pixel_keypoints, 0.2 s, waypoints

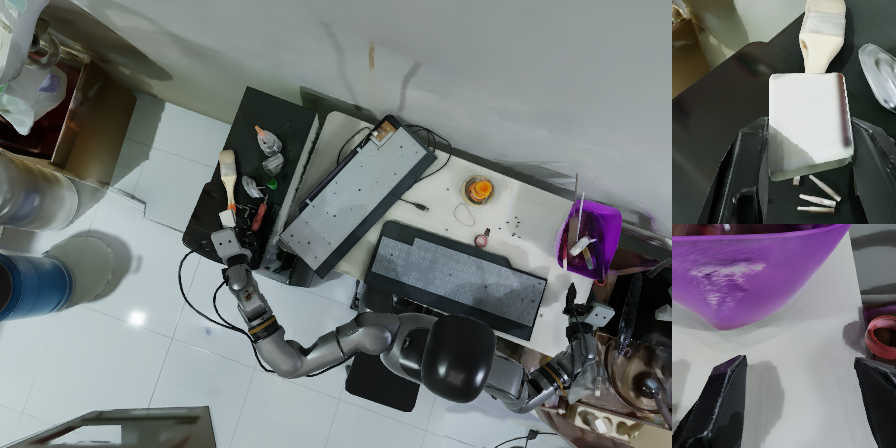R 648 174 1177, 29 -79 53, 94 34 -1, 48. L -250 -2 1056, -29 -79 54, 94 -33 3, 33. Camera 1243, -1 -11 -99

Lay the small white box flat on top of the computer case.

R749664501739595504765613501 L398559500388498500381502501
